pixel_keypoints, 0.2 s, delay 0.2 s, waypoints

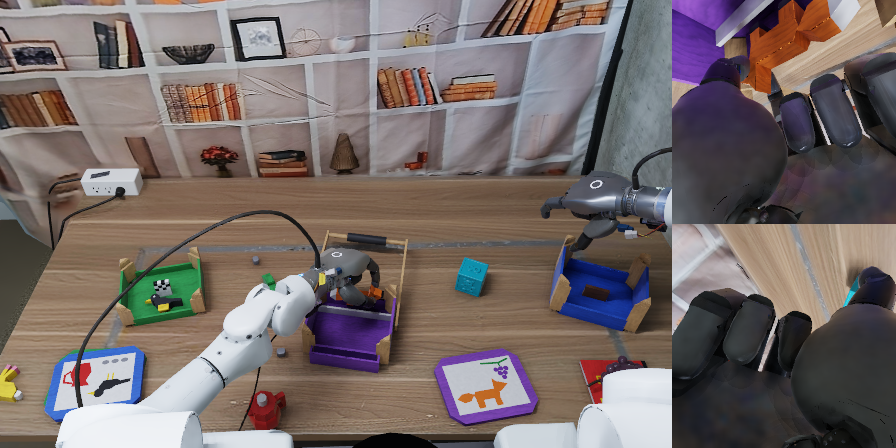R 445 11 1094, 5 48 88, 45 77 -45, 71, tips -70 -124 233, -69 -209 232, -28 -136 138, -7 -141 132, 7 -152 120. L 78 145 1158, 38 62 69, 9 -77 64, 15, tips -61 154 218, -62 181 219, -32 148 126, -15 158 120, 5 162 111. Camera 963, -1 -73 -68

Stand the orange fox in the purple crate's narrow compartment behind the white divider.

R749460500712481501744538499t500500500i500501500 L511563507535605500534617509t500500500i500499500
